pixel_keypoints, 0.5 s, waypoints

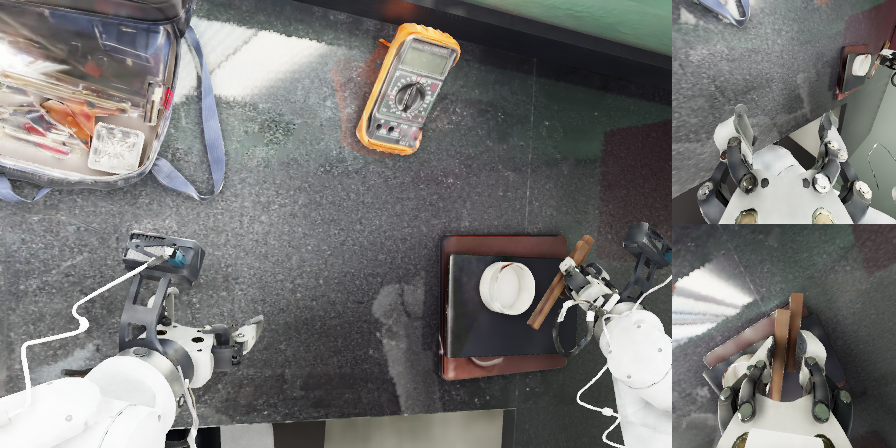R 366 69 996, -9 -45 89, 78 52 34, 29. L -133 103 715, 23 -27 93, 97 13 -20, 89. Camera 840, 42 0 -91

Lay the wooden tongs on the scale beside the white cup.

R753675545715600543726614536 L329718500429651499333627500
